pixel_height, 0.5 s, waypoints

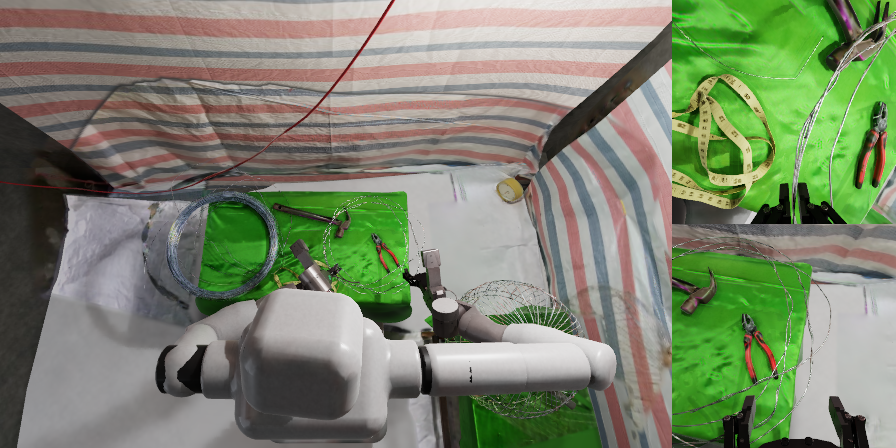R 261 1215 256, -9 76 64, 99 0 14, 70. L -11 1316 270, 22 92 33, 74 -38 56, 8. Camera 1420, 0 95 32, 100 0 0

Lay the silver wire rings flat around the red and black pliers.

R418271205500500500501 L351281034496498507492
